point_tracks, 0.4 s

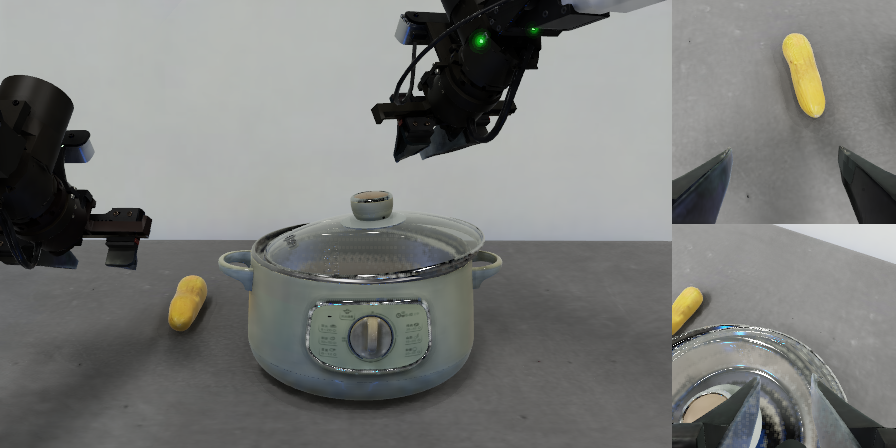R 85 -78 728, -35 45 82, 90 -9 43, 30. L -250 40 709, 14 45 89, 99 0 -15, 66. Camera 334, 0 -97 -24
0: (470.2, 83.7, 0.629)
1: (394.4, 153.5, 0.717)
2: (433.2, 151.4, 0.739)
10: (41.7, 209.7, 0.602)
11: (139.3, 262.4, 0.702)
12: (63.6, 261.6, 0.715)

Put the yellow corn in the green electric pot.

0: (467.8, 80.8, 0.592)
1: (370.4, 163.0, 0.664)
2: (441.5, 153.0, 0.710)
10: (41.9, 209.9, 0.603)
11: (139.1, 262.7, 0.702)
12: (64.1, 261.9, 0.715)
